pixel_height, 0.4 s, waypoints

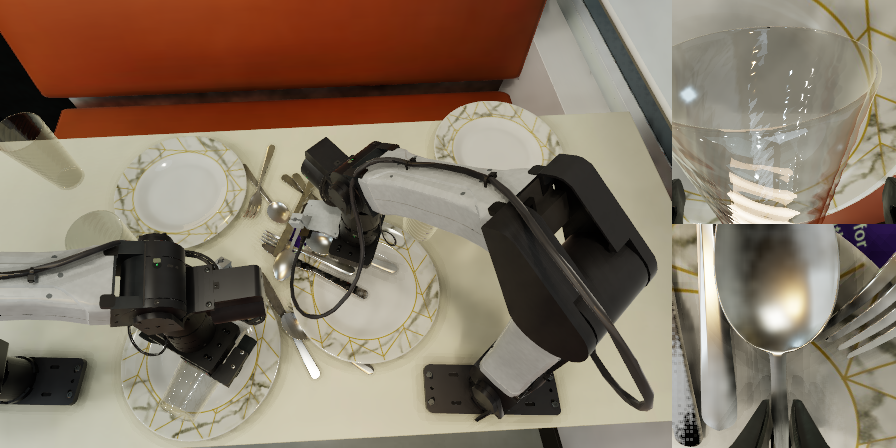R 21 652 261, -4 100 -2, 32 3 95, 11. L -199 612 89, -6 98 -17, 89 -2 -45, 98. Camera 688, -2 90 44, 100 2 0

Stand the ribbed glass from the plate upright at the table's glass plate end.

R349235087505500505489 L206357052494499506501
